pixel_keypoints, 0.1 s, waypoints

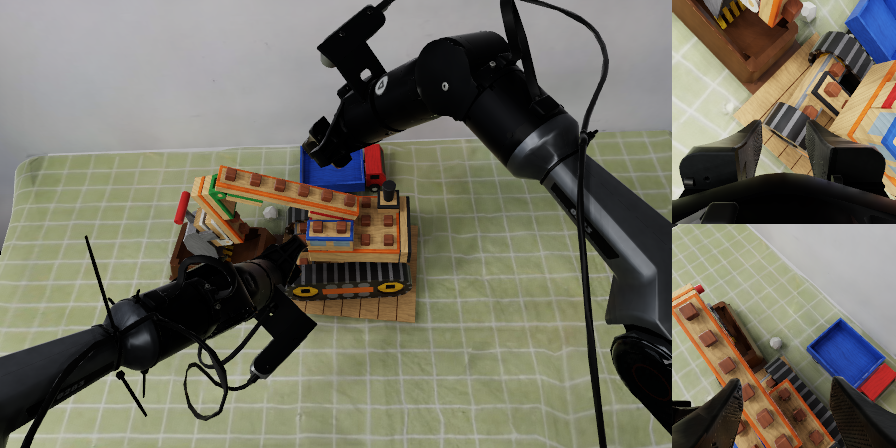R -9 -109 587, -51 8 86, 62 -66 43, 54. L -82 75 679, 14 3 99, 69 -72 -7, 35. Camera 711, -5 -54 -84

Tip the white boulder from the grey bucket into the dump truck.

R544340569466430530488362542 L396588504439540499423599503
